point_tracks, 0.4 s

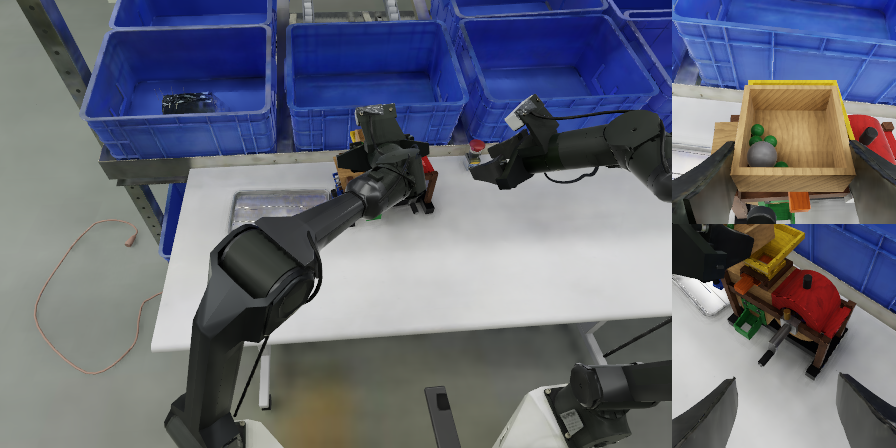R 264 -108 705, -58 1 81, 65 -59 48, 59. L 76 -147 772, -8 -34 94, 99 -15 3, 61. Camera 733, 0 -63 -78
0: (557.0, 151.7, 0.608)
1: (475.6, 174.3, 0.686)
2: (496.8, 151.1, 0.724)
10: (388.3, 159.3, 0.660)
11: (396.3, 144.4, 0.773)
12: (354.7, 150.7, 0.771)

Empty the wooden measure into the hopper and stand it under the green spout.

0: (557.1, 151.8, 0.608)
1: (475.5, 174.5, 0.686)
2: (496.9, 151.1, 0.724)
10: (383.4, 159.0, 0.661)
11: (382.8, 144.0, 0.776)
12: (347.3, 149.1, 0.767)
